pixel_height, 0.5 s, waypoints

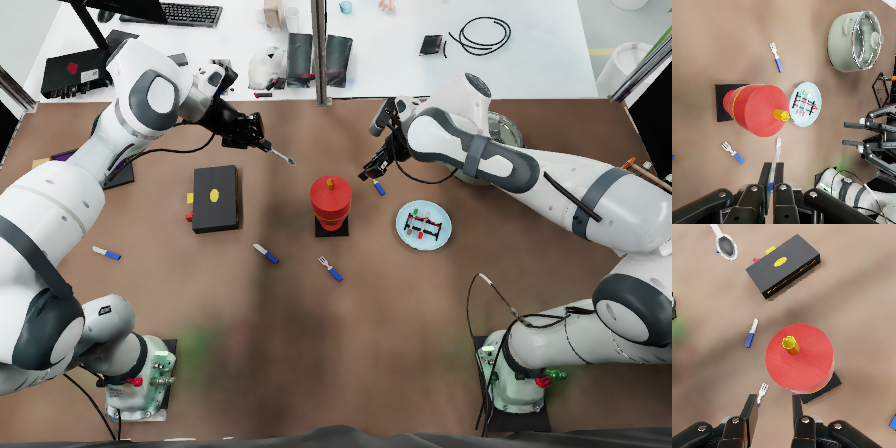R 78 853 563, -56 83 -1, 37 26 89, 31. L -172 769 583, 64 77 -1, 77 -64 6, 6. Camera 1208, 0 90 44, 100 0 0

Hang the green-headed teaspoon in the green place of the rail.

R385191267470561472500 L209146399495495519495
